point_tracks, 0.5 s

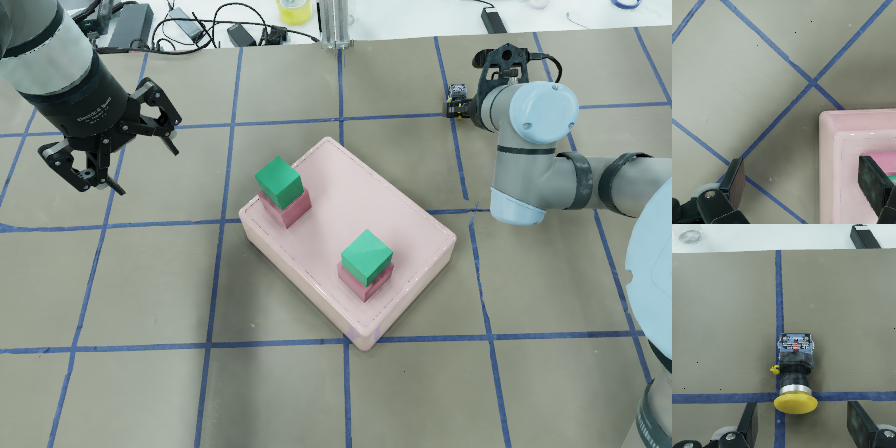R 271 -239 786, 1 -32 95, 100 -4 -2, 66. L -248 -72 506, 4 41 91, 71 -66 26, 80. Camera 692, -5 -41 -91
0: (491.3, 108.5, 0.672)
1: (448.0, 107.6, 0.787)
2: (490.7, 105.4, 0.785)
10: (89.5, 105.9, 0.397)
11: (177.6, 146.1, 0.519)
12: (113.9, 193.3, 0.493)

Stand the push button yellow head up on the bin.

0: (483.3, 93.2, 0.695)
1: (443.3, 94.0, 0.810)
2: (484.8, 92.6, 0.807)
10: (89.4, 105.8, 0.397)
11: (177.8, 145.9, 0.520)
12: (113.6, 193.3, 0.493)
